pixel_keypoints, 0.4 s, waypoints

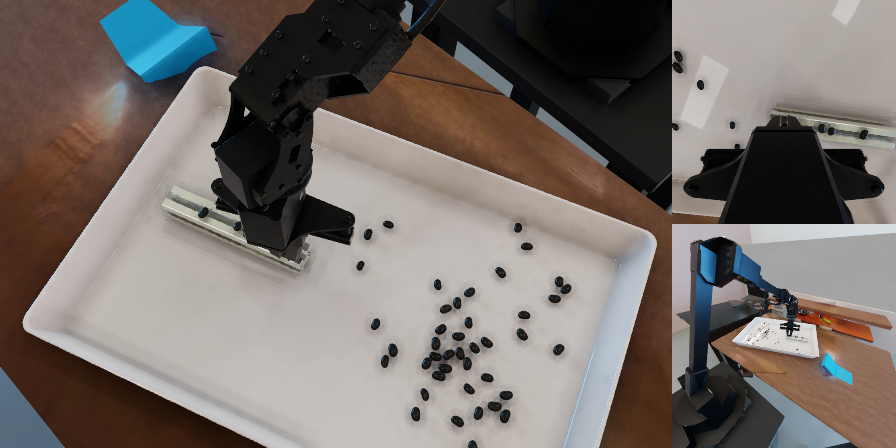R -36 11 555, 2 47 88, -95 -26 16, 6. Camera 533, 0 -47 -89

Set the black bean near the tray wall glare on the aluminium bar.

R438381489478526491426503495
